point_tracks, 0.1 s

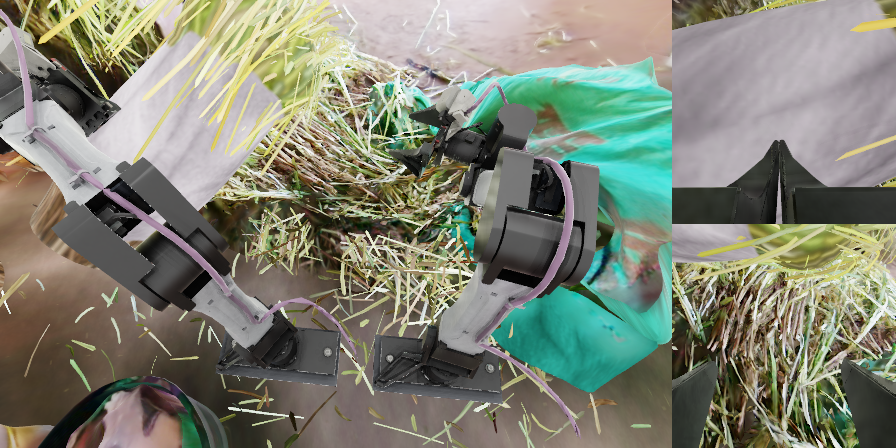R 135 -177 706, -86 -43 27, 48 -85 20, 87. L -396 -208 632, -10 -56 82, 80 -54 -27, 0. Camera 842, -4 -45 -89
0: (463.2, 157.1, 0.675)
1: (392.3, 156.1, 0.696)
2: (416.7, 112.3, 0.717)
10: (76.6, 128.9, 0.534)
11: (114.2, 102.1, 0.630)
12: (107.0, 109.2, 0.635)

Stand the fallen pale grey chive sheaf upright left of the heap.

10: (71.7, 102.8, 0.536)
11: (105.9, 77.0, 0.629)
12: (98.8, 84.4, 0.634)
